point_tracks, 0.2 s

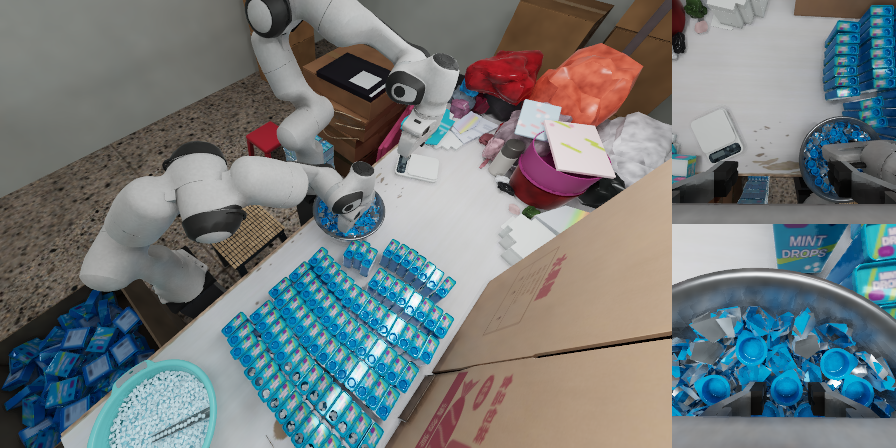R 78 -18 1026, -2 53 85, -59 68 -43, 38. L 267 -252 884, -2 54 84, -66 63 -42, 78. Camera 957, 0 -53 -85
0: (358.6, 201.1, 0.925)
1: (359.9, 214.7, 1.039)
2: (351.7, 224.5, 1.014)
10: (425.9, 118.6, 0.783)
11: (407.0, 157.2, 0.864)
12: (422.4, 142.5, 0.905)

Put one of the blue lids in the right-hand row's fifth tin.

0: (358.5, 201.6, 0.927)
1: (359.7, 215.5, 1.040)
2: (352.3, 224.4, 1.018)
10: (425.8, 118.6, 0.783)
11: (406.9, 157.2, 0.864)
12: (422.3, 142.5, 0.905)
